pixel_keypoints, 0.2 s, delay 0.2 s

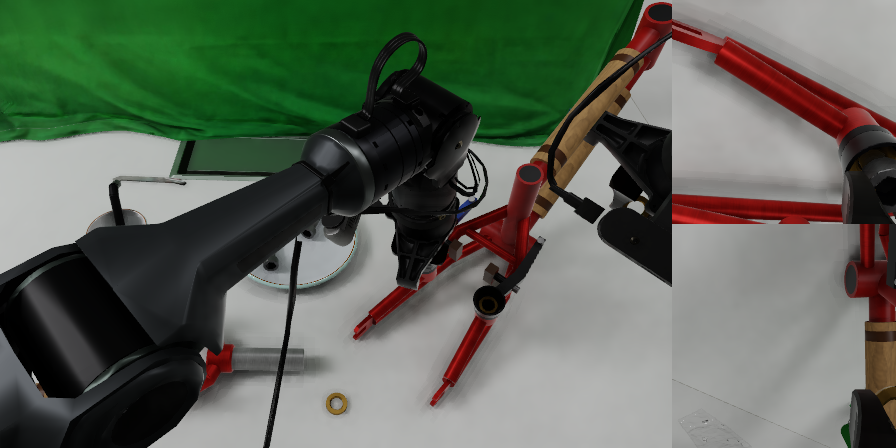R 265 -15 422, 15 26 95, -76 -59 28, 23. L 102 26 547, 19 45 87, 31 -87 38, 27. Camera 536, 3 -67 -75

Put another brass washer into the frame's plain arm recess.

R873392500821495502780457498 L584453494591516491583554499
